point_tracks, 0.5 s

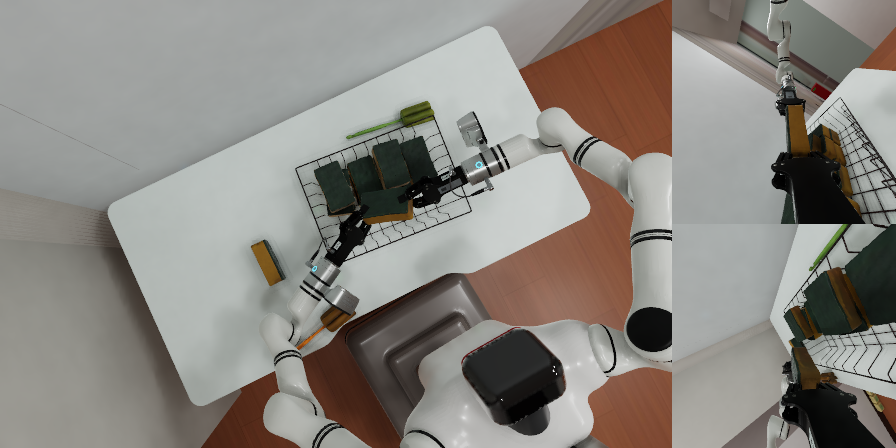R 154 -48 1024, -87 42 26, 44 40 81, 25. L 70 -23 1058, 58 -81 8, 44 39 81, 26. Camera 1225, 0 -8 -100
0: (457.9, 177.3, 0.993)
1: (403.2, 197.4, 1.006)
2: (409.8, 206.4, 1.043)
10: (335.9, 256.9, 1.049)
11: (370.7, 217.7, 1.076)
12: (363.0, 209.4, 1.039)

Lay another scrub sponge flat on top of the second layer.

0: (457.8, 177.1, 0.993)
1: (403.7, 197.8, 1.009)
2: (409.4, 205.6, 1.041)
10: (335.8, 257.0, 1.049)
11: (372.0, 219.5, 1.086)
12: (360.4, 207.3, 1.031)
